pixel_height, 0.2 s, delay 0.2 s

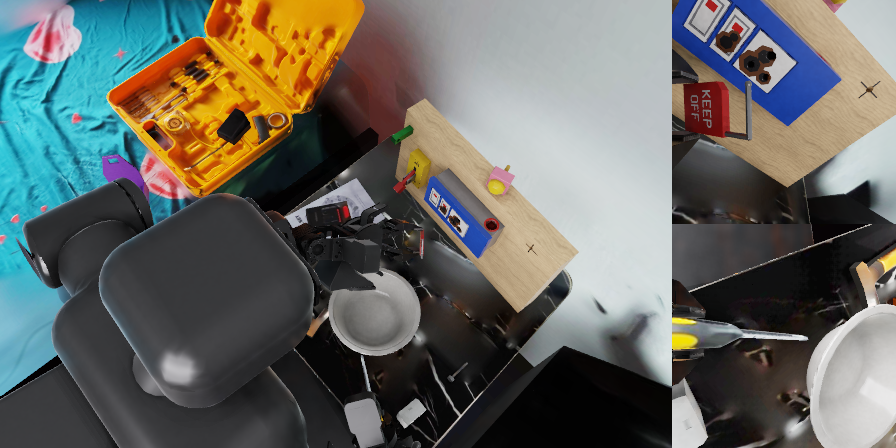R 73 1064 142, 2 80 60, 95 -20 24, 23. L 147 970 458, 92 33 19, -6 62 -78, 37. Camera 1086, 0 89 45, 100 0 0

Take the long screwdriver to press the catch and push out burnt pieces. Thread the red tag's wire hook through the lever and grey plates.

R377422022500500500477 L412236113493493500463
